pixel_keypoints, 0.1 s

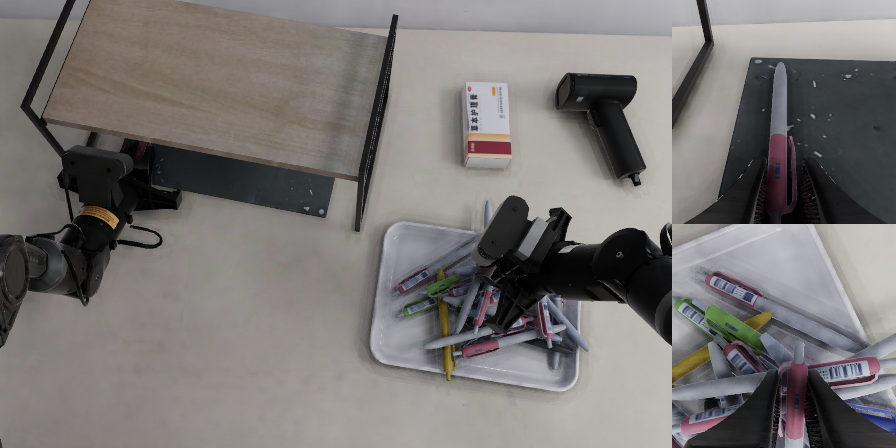R 190 55 848, -41 8 91, 55 -78 31, 14. L -273 -96 966, 19 -70 68, 98 19 -8, 19. Camera 877, 0 -37 -93

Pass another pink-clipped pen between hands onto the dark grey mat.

R722562498649576501657557496 L269488498317402498293396497
